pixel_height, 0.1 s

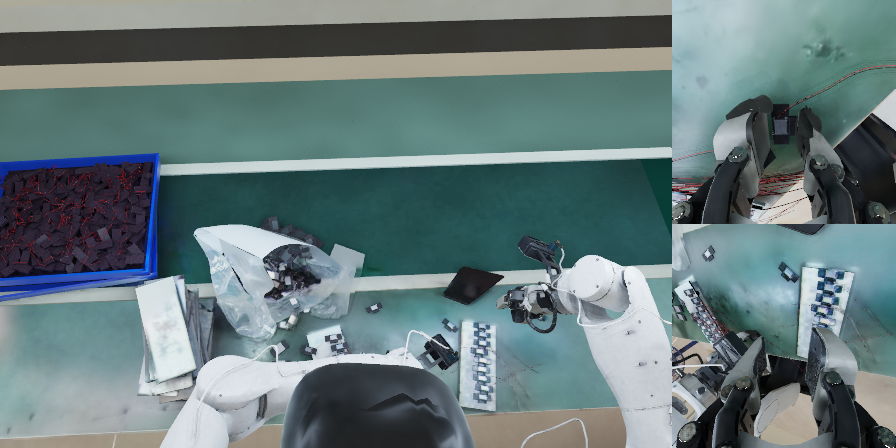R 365 1044 376, -40 90 18, 90 43 -12, 34. L 177 1211 241, 18 97 13, 58 0 -81, 18. Camera 1224, 1 88 48, 100 -1 0

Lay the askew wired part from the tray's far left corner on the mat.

R507307180500500500499 L410391011500501500487
